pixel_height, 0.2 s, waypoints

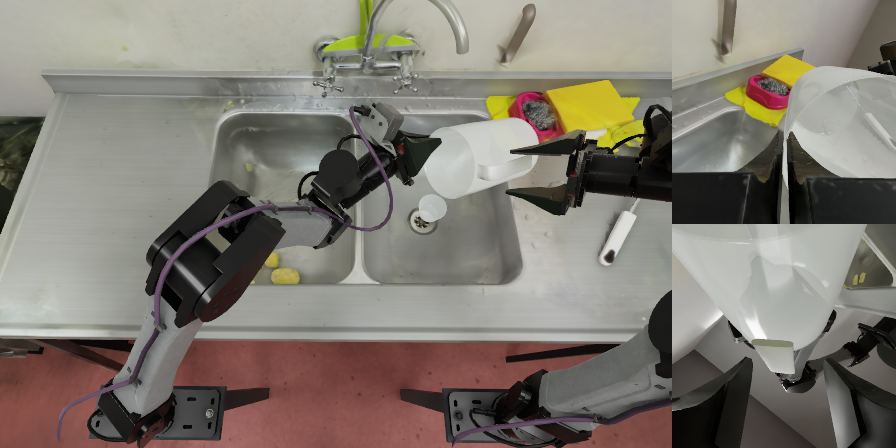R 283 497 298, -80 46 40, 4 70 -72, 59. L 170 539 385, 80 -25 54, 48 -27 -84, 3. Camera 864, 0 92 39, 100 0 0

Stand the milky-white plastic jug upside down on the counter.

R516167370508501493499 L433140325500500500497
